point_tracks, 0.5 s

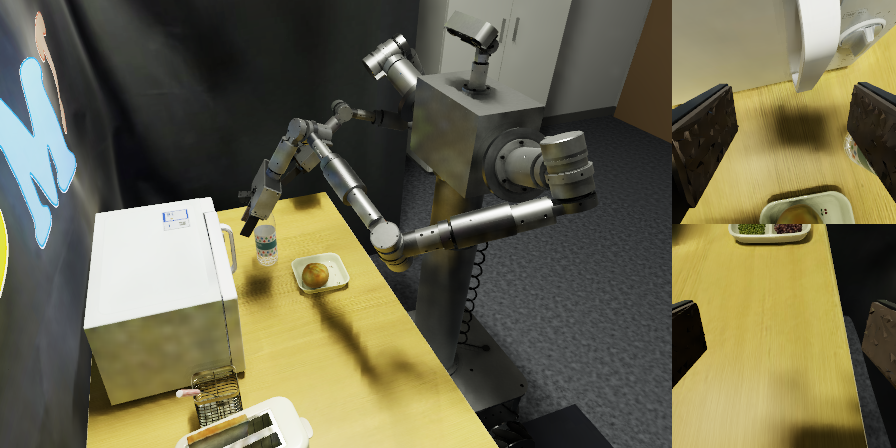R -184 -164 1666, -72 68 14, -34 -51 79, 78. L -233 2 1285, -48 75 45, -12 -56 82, 56. Camera 954, 0 -83 -56
0: (306.9, 150.7, 1.650)
1: (285.5, 182.1, 1.628)
2: (278.3, 169.5, 1.705)
10: (265.8, 188.6, 1.231)
11: (247.2, 216.8, 1.316)
12: (246.4, 233.2, 1.254)

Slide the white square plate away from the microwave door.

0: (307.0, 150.8, 1.650)
1: (285.5, 182.1, 1.628)
2: (278.3, 169.5, 1.705)
10: (254.1, 180.8, 1.217)
11: (238.5, 208.6, 1.307)
12: (233.4, 223.9, 1.248)
